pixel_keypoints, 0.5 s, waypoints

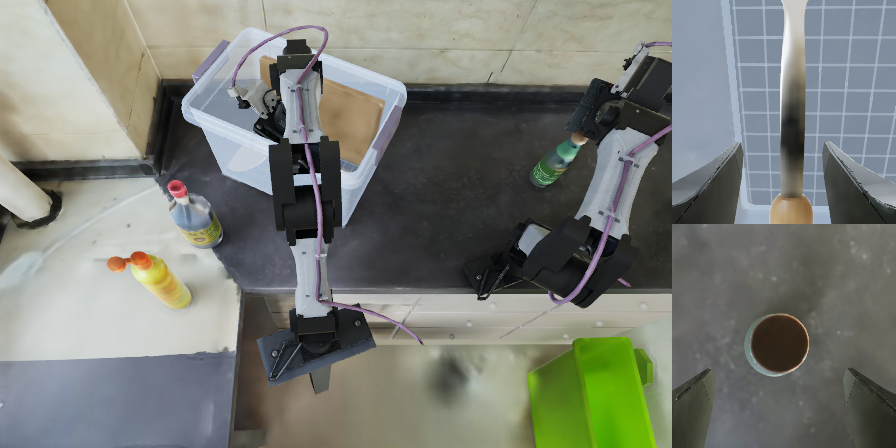R 523 -196 875, 34 -33 88, 89 42 -19, 66. L -100 -157 936, -38 30 87, 44 -78 46, 41. Camera 895, 2 -44 -90

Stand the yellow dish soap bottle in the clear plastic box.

R766370500735347499773368501 L473292346454297362433345360
